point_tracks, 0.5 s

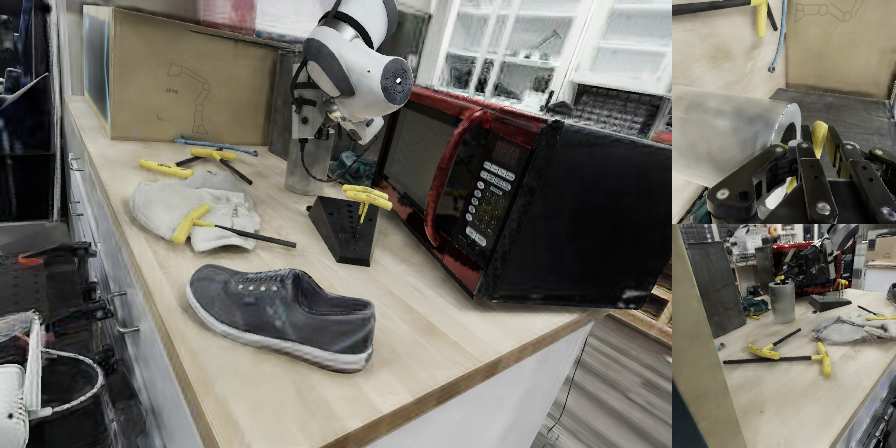R -66 -252 908, -48 -9 87, 1 -99 -10, 19. Camera 305, 18 -91 -38
0: (331.8, 105.2, 0.803)
1: (307.3, 122.7, 0.910)
2: (307.3, 105.2, 0.906)

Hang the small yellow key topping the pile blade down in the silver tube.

0: (332.1, 106.6, 0.793)
1: (307.2, 124.1, 0.899)
2: (307.1, 106.4, 0.895)
